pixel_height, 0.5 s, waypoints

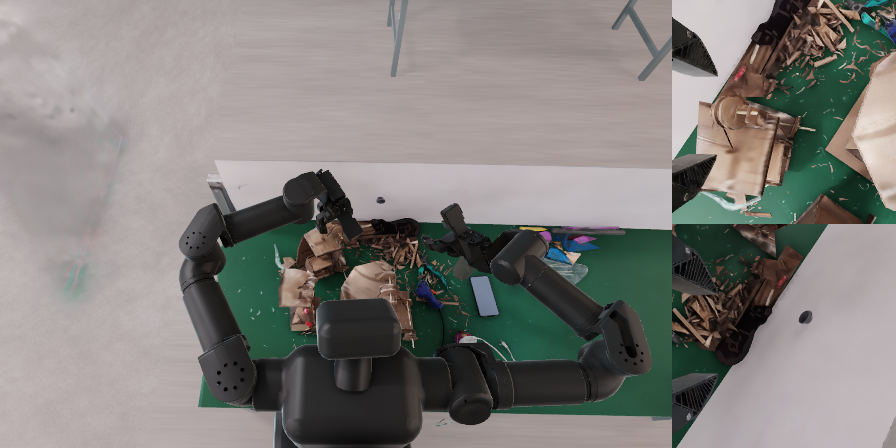R 311 1056 574, -26 72 64, 83 -16 53, 71. L 2 1077 604, 5 99 13, -84 11 -53, 72. Camera 1394, 0 87 49, 100 0 0

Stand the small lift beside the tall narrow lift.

R446227350502501501499 L336224318500500500499
